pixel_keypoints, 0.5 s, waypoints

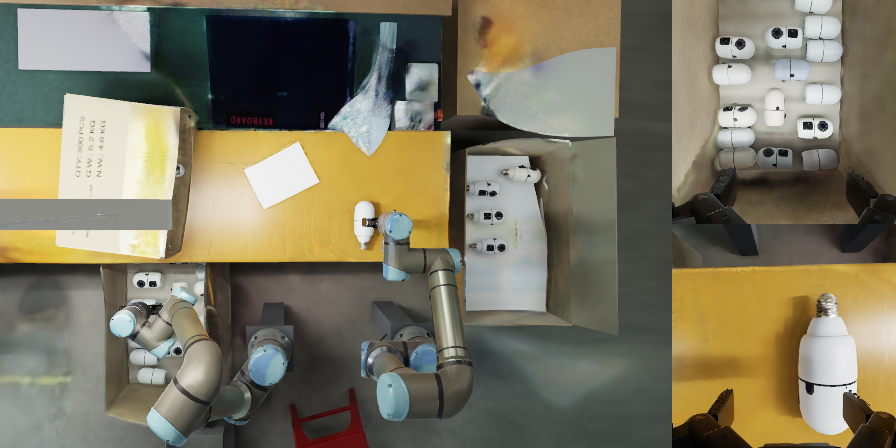R 154 -5 2008, -9 -4 100, -100 -5 -9, 87. L -657 286 2116, -8 -4 100, -100 0 -8, 87. Camera 2660, 8 4 -100

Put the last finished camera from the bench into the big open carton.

R537497502549496502514495502 L305632500298623500327622500
